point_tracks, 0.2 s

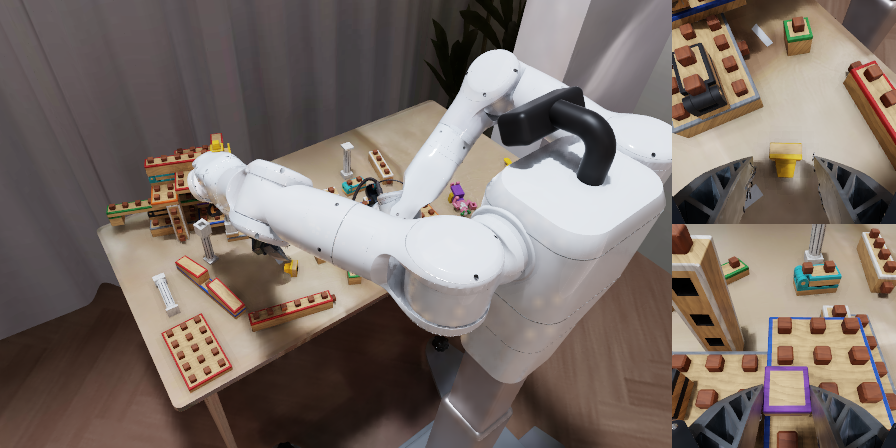R 73 -9 1260, -26 2 97, 93 -26 25, 31. L -123 61 1168, 50 62 60, -5 71 -70, 43. Camera 957, 0 -70 -71
0: (380.8, 219.1, 1.144)
1: (355.5, 223.0, 1.254)
2: (373.6, 217.9, 1.267)
10: (253.3, 217.7, 1.096)
11: (282.2, 259.9, 1.146)
12: (285.4, 239.9, 1.190)

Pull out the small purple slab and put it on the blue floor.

0: (381.5, 220.8, 1.147)
1: (362.1, 223.6, 1.261)
2: (369.2, 221.6, 1.266)
10: (253.3, 217.7, 1.096)
11: (282.0, 260.0, 1.146)
12: (285.3, 239.8, 1.190)
